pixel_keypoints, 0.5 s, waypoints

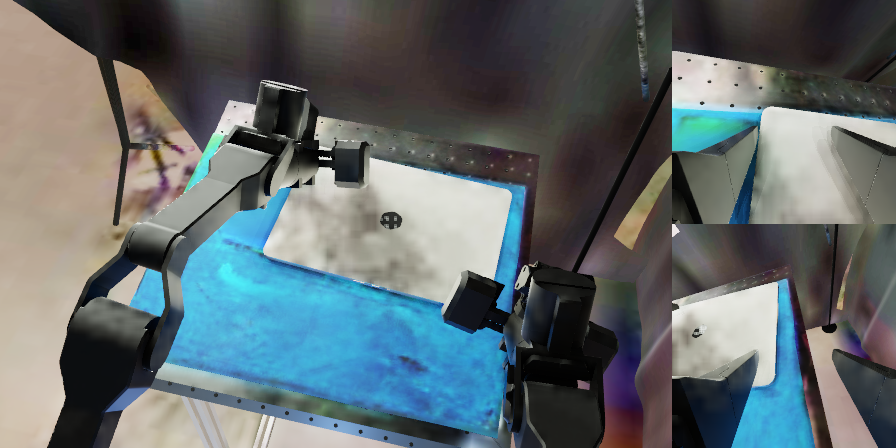R 222 92 820, 12 -33 94, 92 39 1, 68. L -18 -94 997, 38 -15 91, 93 8 -37, 68. Camera 762, -1 -61 -79

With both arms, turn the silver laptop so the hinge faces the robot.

R699687499649591499719635499 L470421487534417488476413490
